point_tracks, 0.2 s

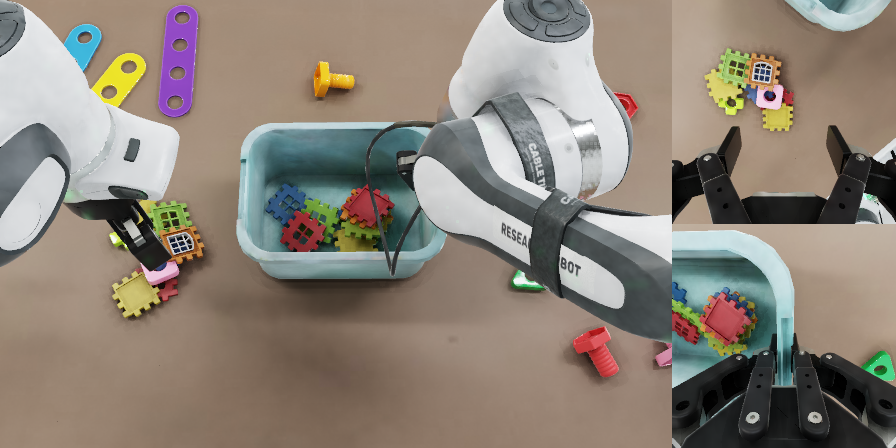R 125 -38 833, -12 38 92, 99 4 12, 14. L -217 7 735, 5 38 92, 58 74 -34, 77. Camera 856, 1 -38 -93
0: (463.2, 147.7, 0.723)
1: (421.5, 193.2, 0.831)
2: (447.7, 194.5, 0.835)
10: (101.4, 183.2, 0.625)
11: (163.2, 263.7, 0.719)
12: (121.9, 198.9, 0.752)

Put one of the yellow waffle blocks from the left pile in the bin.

0: (463.2, 147.7, 0.723)
1: (427.0, 193.5, 0.832)
2: (442.3, 194.3, 0.835)
10: (65.7, 197.1, 0.619)
11: (133.6, 276.2, 0.713)
12: (94.5, 209.6, 0.747)
